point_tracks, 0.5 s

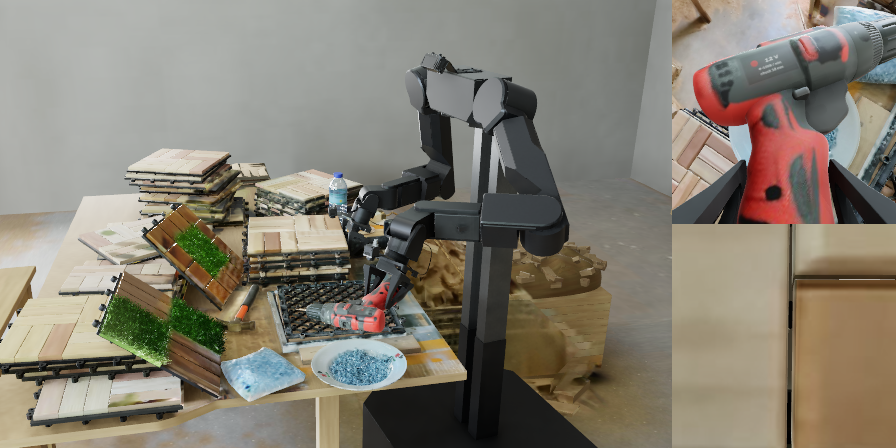R 38 69 2183, -38 89 26, -14 -33 93, 100. L 94 167 1559, -40 91 -8, -70 -25 66, 57. Camera 878, 0 -94 -34
0: (363.5, 211.8, 2.151)
1: (351.4, 253.6, 2.127)
2: (345.4, 239.6, 2.239)
10: (399.7, 249.8, 1.568)
11: (365.7, 294.1, 1.585)
12: (391.8, 305.3, 1.533)

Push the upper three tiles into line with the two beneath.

0: (362.6, 209.9, 2.150)
1: (349.3, 251.3, 2.125)
2: (343.6, 237.3, 2.237)
10: (399.7, 249.9, 1.568)
11: (372.5, 297.1, 1.571)
12: (384.7, 302.4, 1.547)
